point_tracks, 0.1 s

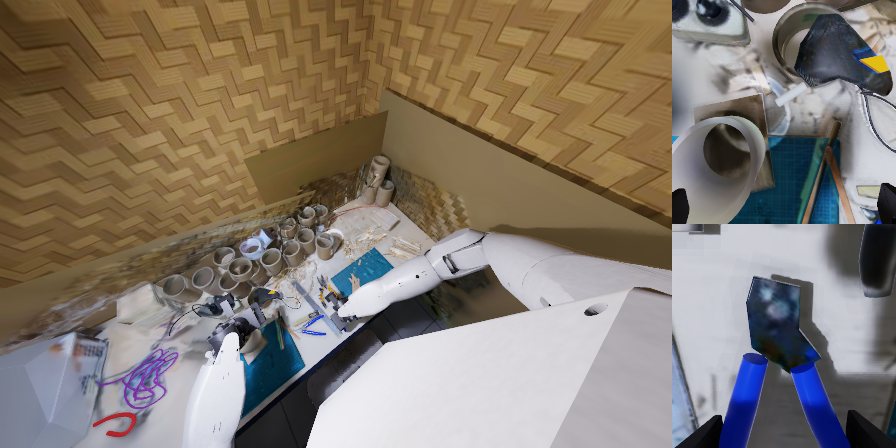R 34 411 832, -1 54 84, 76 -55 36, 56. L -310 330 643, -24 24 94, 81 -48 33, 89. Base. Head -35 56. Camera 944, 0 -57 -82
0: (345.1, 313.1, 0.731)
1: (337.2, 323.3, 0.818)
2: (350.0, 310.7, 0.846)
10: (236.4, 330.6, 0.530)
11: (260.5, 310.4, 0.661)
12: (229.6, 331.0, 0.625)
base: (0.000, 0.000, 0.000)
head: (-0.614, 0.969)

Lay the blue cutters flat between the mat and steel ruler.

0: (345.4, 313.6, 0.731)
1: (338.1, 323.3, 0.819)
2: (349.7, 311.7, 0.845)
10: (236.4, 330.7, 0.530)
11: (260.5, 310.3, 0.661)
12: (229.6, 330.9, 0.625)
head: (-0.614, 0.971)
